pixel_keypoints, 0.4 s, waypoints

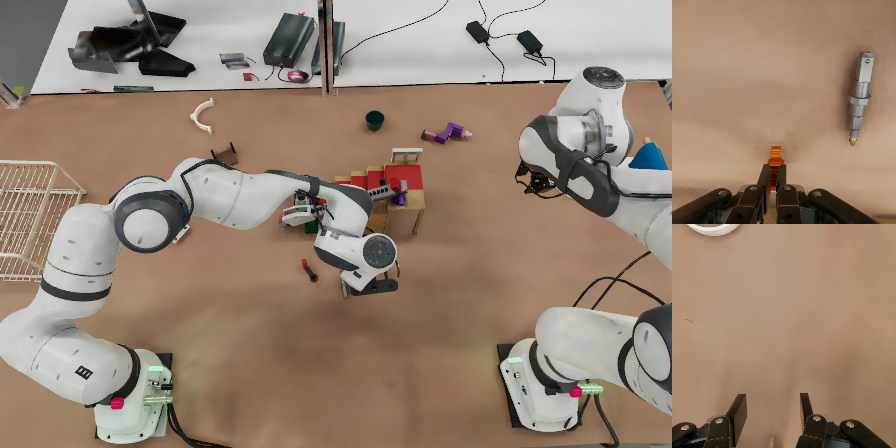R 470 -104 1073, 1 45 89, 15 88 -44, 48. L 86 102 1241, -2 13 99, -99 12 -4, 9. Camera 1206, -1 -44 -90

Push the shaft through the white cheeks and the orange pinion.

R709394500684422499693453502 L533541466525546469532544469
